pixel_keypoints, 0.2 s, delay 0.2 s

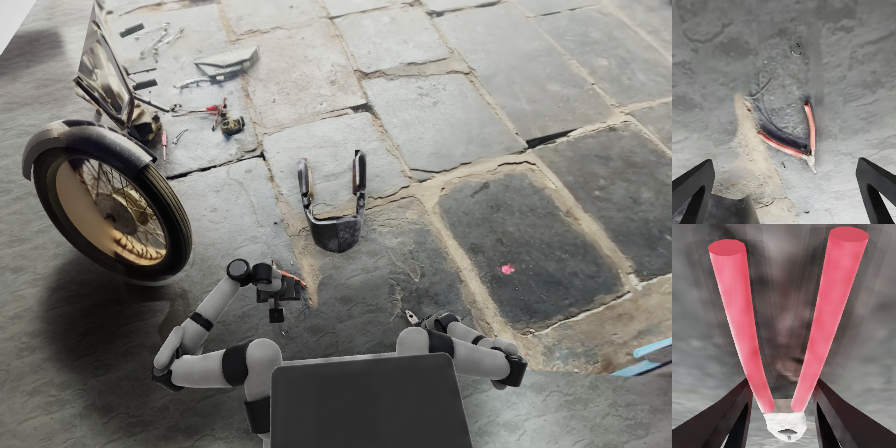R 315 395 1452, -12 30 95, -91 35 -23, 38. L -177 240 1255, 2 52 85, -100 6 -1, 89. Camera 1461, -1 -54 -84

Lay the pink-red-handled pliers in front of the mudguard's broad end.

R597649485590648485582654489 L439589501
